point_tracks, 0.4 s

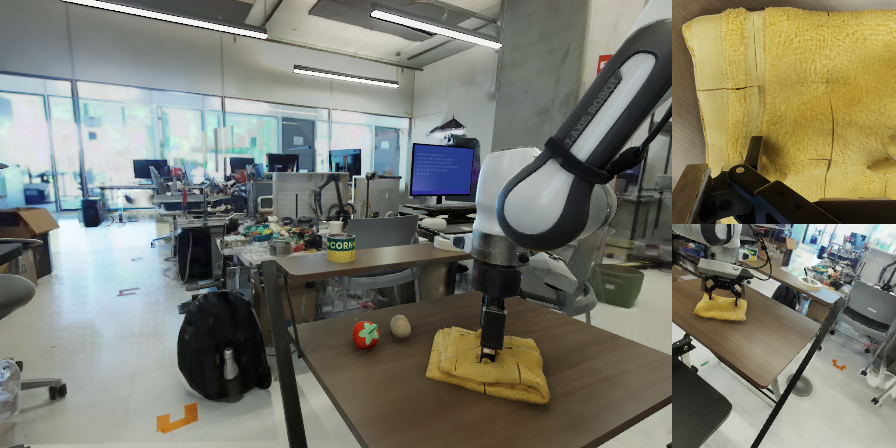R 264 223 580, -3 98 18, -41 15 -90, 89. Camera 332, 2 -99 -16
0: (494.9, 286.7, 0.558)
1: (487.1, 337.5, 0.628)
2: (486.9, 368.8, 0.531)

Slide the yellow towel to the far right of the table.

0: (500.0, 278.6, 0.619)
1: (493.3, 326.6, 0.688)
2: (494.5, 352.3, 0.589)
